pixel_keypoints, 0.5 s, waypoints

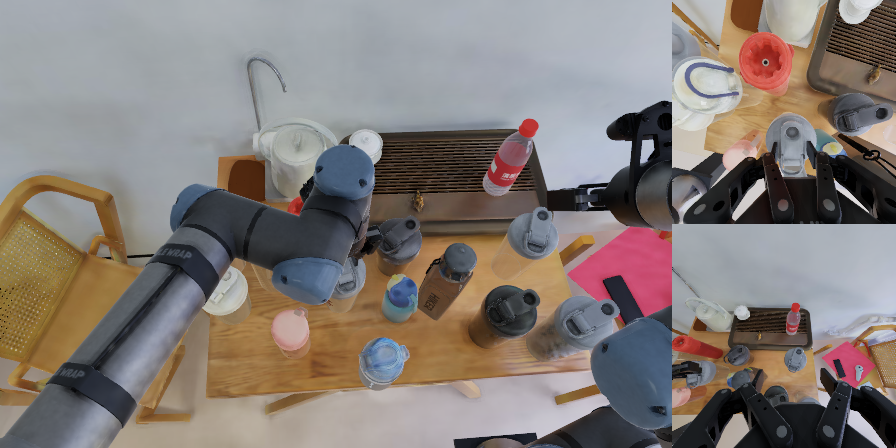R 354 -39 669, -2 -4 100, 100 -7 2, 88. L 9 73 852, 0 45 89, 94 -29 15, 49. Camera 997, 0 -45 -89

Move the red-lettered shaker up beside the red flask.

L506519509513558504497565511
